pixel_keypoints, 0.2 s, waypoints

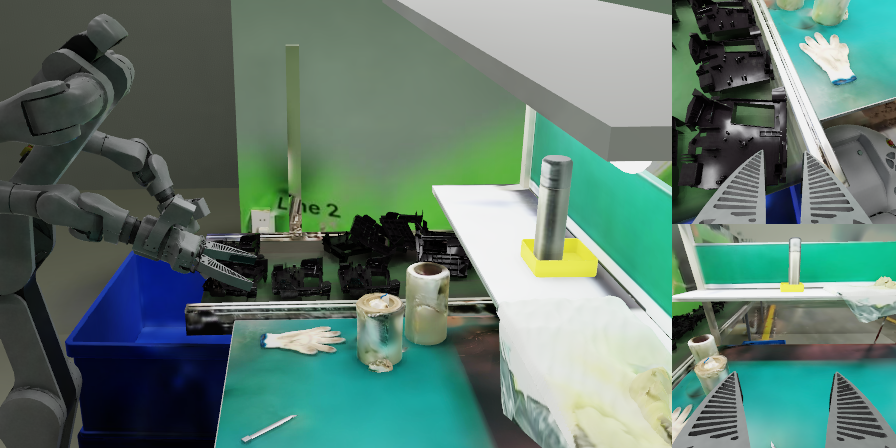R -179 99 1626, 92 34 17, 4 35 -94, 119. L -370 134 2308, 47 86 17, -27 32 -91, 48. Camera 1007, 0 -94 -34

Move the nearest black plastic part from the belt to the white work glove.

R359542500416553498412591502 L357525503374583505382572501
